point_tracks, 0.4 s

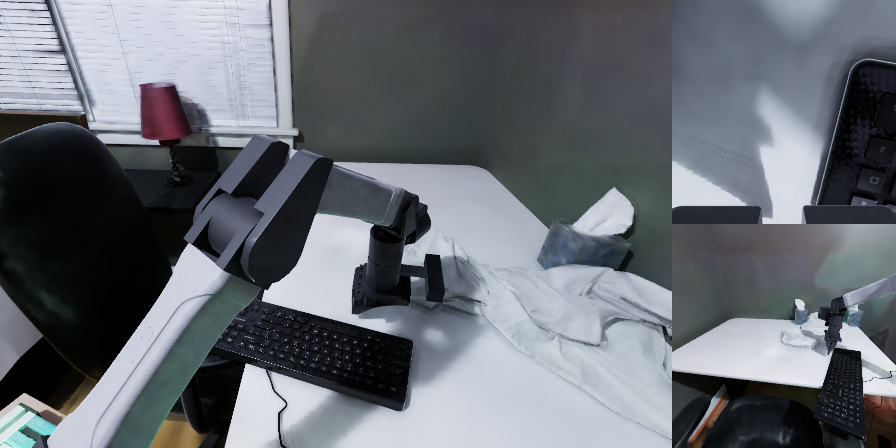R 37 165 653, -1 81 58, -16 58 -80, 0. Camera 507, 3 -86 -51
0: (358.3, 263.1, 0.583)
1: (355.8, 305.2, 0.661)
2: (354.6, 313.3, 0.645)

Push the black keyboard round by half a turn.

0: (356.9, 245.8, 0.567)
1: (356.4, 291.6, 0.644)
2: (355.3, 299.4, 0.628)
